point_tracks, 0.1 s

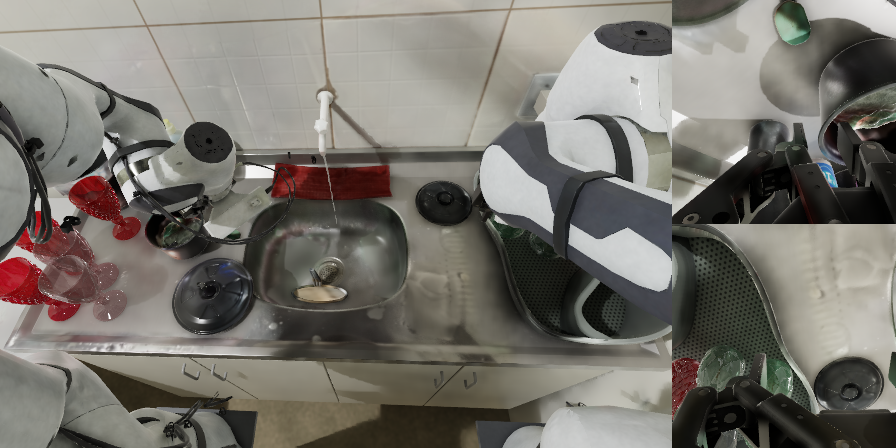R 298 -2 617, 9 47 88, -95 -21 22, 88. L -301 -43 852, -33 23 91, -69 61 -40, 29. Camera 914, -7 -55 -83
0: (540.3, 182.2, 0.512)
1: (546.5, 229.7, 0.605)
2: (479.1, 216.4, 0.628)
10: (207.8, 189.0, 0.742)
11: (198.4, 211.7, 0.842)
12: (215.9, 199.3, 0.862)

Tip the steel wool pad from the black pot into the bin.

0: (540.4, 182.2, 0.511)
1: (546.6, 229.8, 0.605)
2: (479.1, 216.4, 0.628)
10: (203.3, 191.7, 0.744)
11: (192.2, 209.9, 0.844)
12: (210.7, 198.4, 0.864)
